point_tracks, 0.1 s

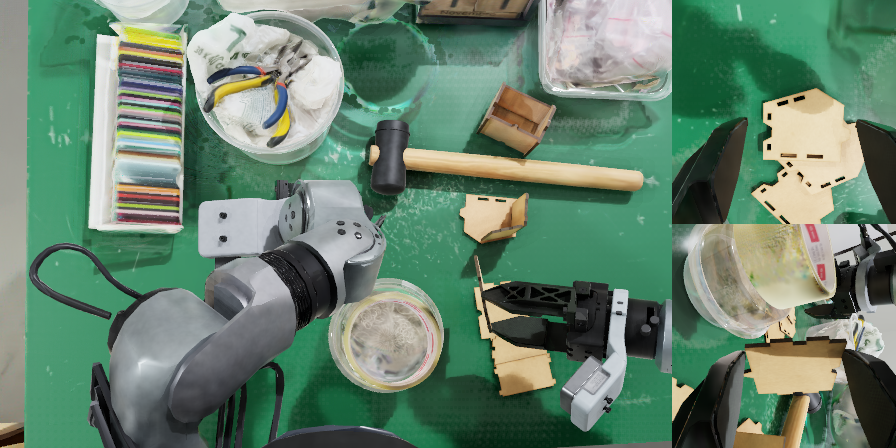R 146 78 637, -93 -8 37, -25 -60 -76, 52. L -56 19 713, -29 13 95, -1 -99 14, 63. Camera 742, 0 -16 -99
0: (642.3, 328.7, 0.592)
1: (500.9, 330.2, 0.664)
2: (494.5, 290.0, 0.609)
10: (310.9, 226.9, 0.600)
11: (280.7, 202.0, 0.719)
12: (280.7, 283.3, 0.708)

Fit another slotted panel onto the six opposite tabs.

0: (639.8, 326.9, 0.601)
1: (493.6, 311.5, 0.647)
2: (504.8, 271.0, 0.606)
10: (310.7, 227.1, 0.600)
11: (280.6, 201.6, 0.719)
12: (280.6, 284.1, 0.708)
